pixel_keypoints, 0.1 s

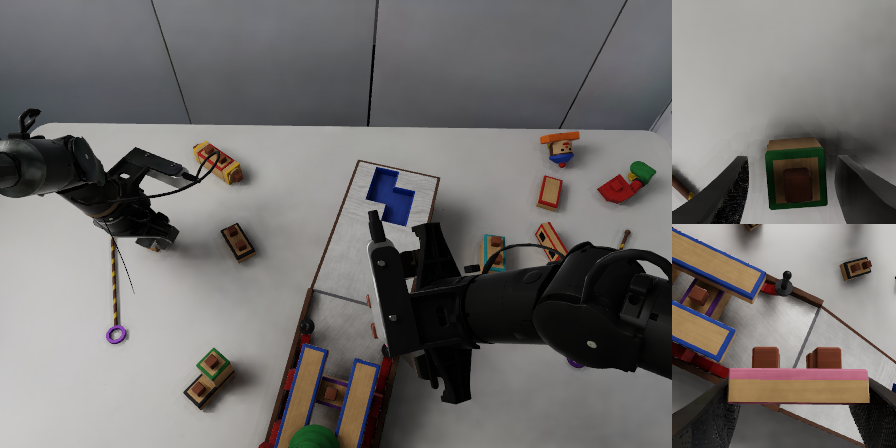R 64 94 519, -48 18 86, -15 -98 12, 63. L -296 14 773, 10 37 92, 92 31 -22, 49. Camera 665, 0 -58 -81

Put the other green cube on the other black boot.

R641627500565681502554584499 L275467500324519504304508495
